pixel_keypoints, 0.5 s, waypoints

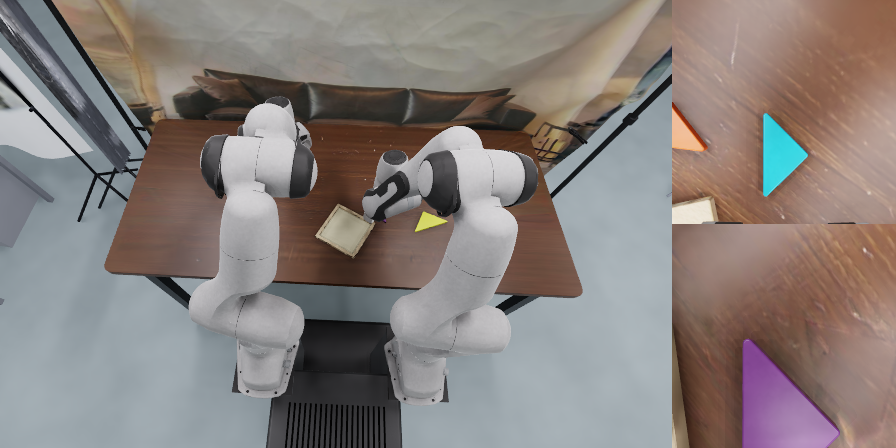R 164 -56 1275, -2 49 87, 61 -69 40, 64. L -178 -219 1281, -2 48 88, 81 -51 30, 32. Camera 1125, 2 -48 -88

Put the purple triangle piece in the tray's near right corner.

R548451513536491511551466514 L448376499458404500444416498
